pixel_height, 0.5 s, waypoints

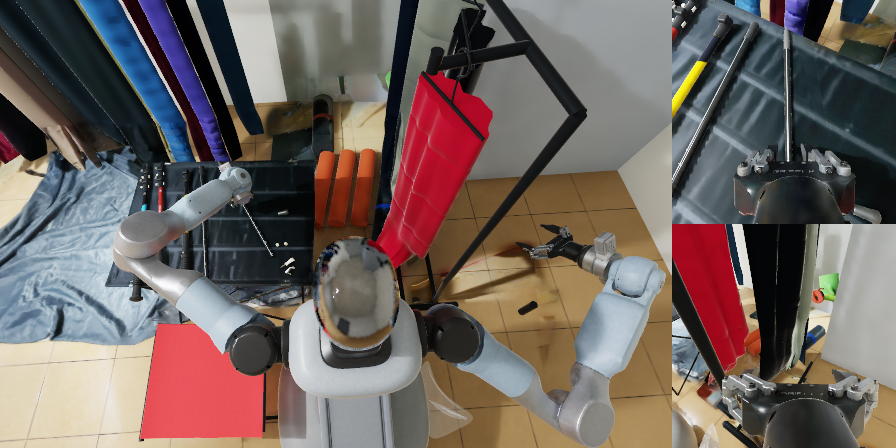R 567 1012 479, -44 60 67, 84 0 55, 104. L -382 1181 700, -20 93 32, 86 0 51, 35. Camera 1232, -2 89 46, 100 2 0

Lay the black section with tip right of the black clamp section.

L243205012500499499465
